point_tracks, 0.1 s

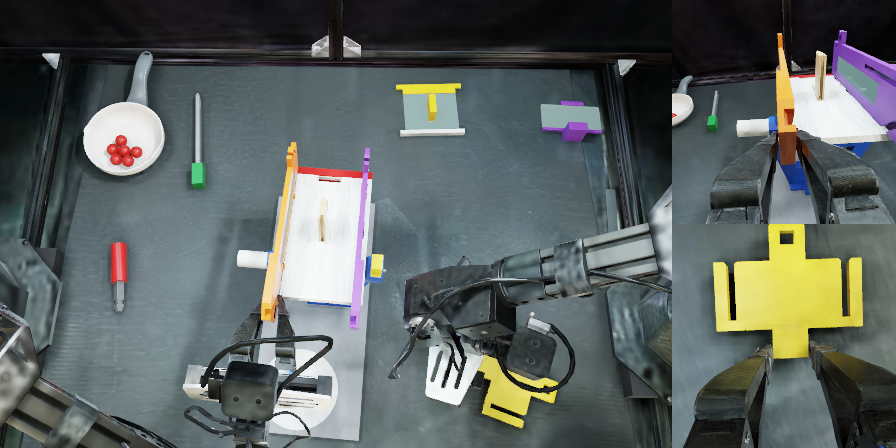R 188 182 830, 46 46 75, -36 88 -32, 27. L -72 92 711, 9 -87 48, 100 8 -4, 10. Camera 868, -1 -35 -94
0: (449.7, 332.5, 0.739)
1: (484.9, 346.2, 0.837)
2: (474.6, 380.5, 0.822)
10: (255.8, 414.5, 0.653)
11: (285.3, 307.0, 0.710)
12: (259.0, 304.7, 0.711)

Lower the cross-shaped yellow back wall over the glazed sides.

0: (447.8, 325.4, 0.726)
1: (478.9, 350.3, 0.821)
2: (474.0, 365.2, 0.814)
10: (255.9, 414.8, 0.653)
11: (281.0, 306.8, 0.710)
12: (263.4, 305.3, 0.711)
